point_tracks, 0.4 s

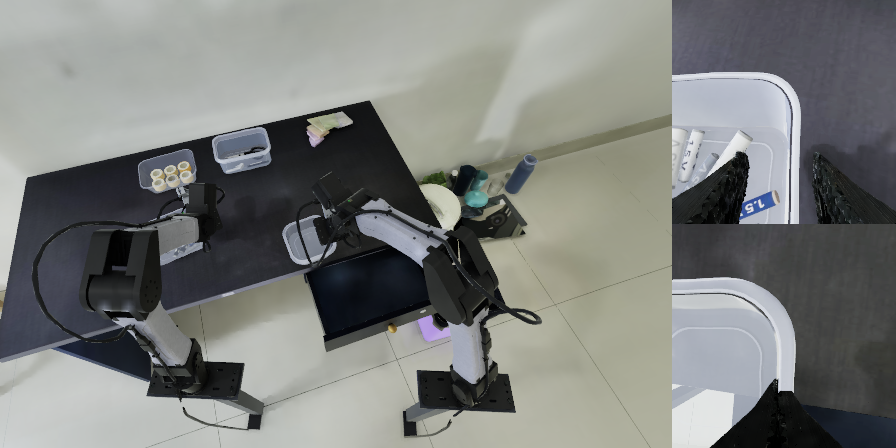R -19 24 939, -26 22 94, 91 -27 31, 2. L -393 -7 1008, -45 -5 89, 85 -32 41, 39. Camera 900, -1 -53 -85
0: (340.9, 222.9, 0.826)
1: (324.8, 234.1, 0.935)
2: (332.4, 231.9, 0.942)
10: (201.8, 223.7, 0.901)
11: (207.5, 218.1, 1.020)
12: (186.4, 224.8, 0.996)

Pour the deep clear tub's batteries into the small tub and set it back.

0: (319.5, 216.3, 0.857)
1: (307.3, 230.0, 0.966)
2: (314.2, 227.8, 0.972)
10: (201.2, 219.9, 0.904)
11: (207.9, 213.8, 1.023)
12: (187.2, 220.3, 1.001)
